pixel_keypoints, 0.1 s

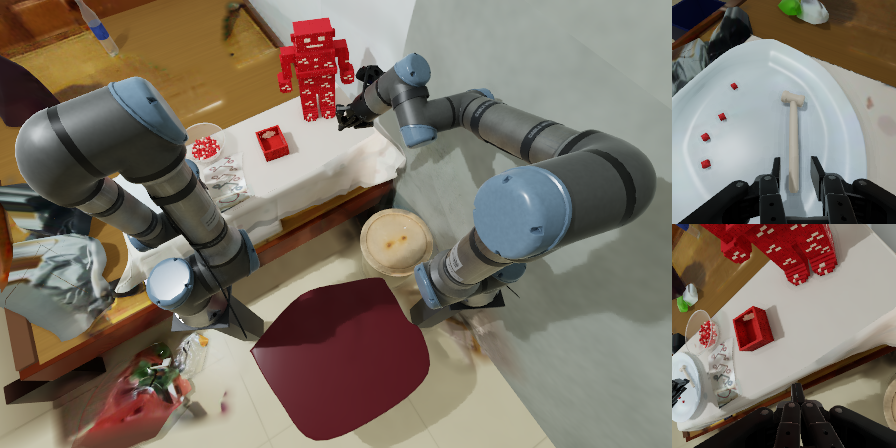R 17 -290 997, -51 15 85, 86 15 49, 0. L -544 -108 1114, -51 7 85, 49 -79 36, 33. Camera 1007, 0 -42 -91

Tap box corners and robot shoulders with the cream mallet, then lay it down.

R528328502502353502507356502 L341443503341446501333460505
